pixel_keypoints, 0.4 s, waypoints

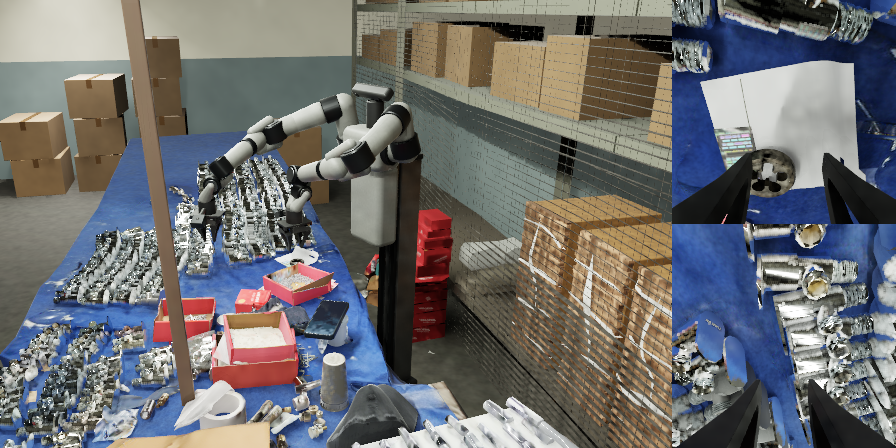R -418 48 1954, 1 94 33, -99 -3 12, 29. L -139 76 2006, 0 93 36, 84 -19 51, 44. Base. Camera 808, 0 -94 -34

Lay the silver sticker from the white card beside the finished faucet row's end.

R372470500383522499367521500 L459484500466530499452535501 B516489520
